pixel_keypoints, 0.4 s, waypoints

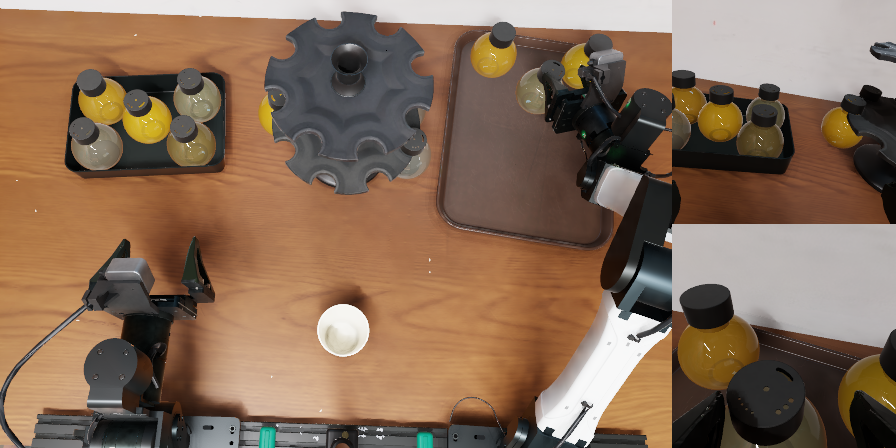R 381 -244 935, -22 -81 55, 97 -21 10, 60. L -231 32 739, 2 -91 40, 99 -4 -14, 93. Camera 905, 2 -33 -94

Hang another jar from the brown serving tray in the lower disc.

R753348513697279511738266511 L311671500
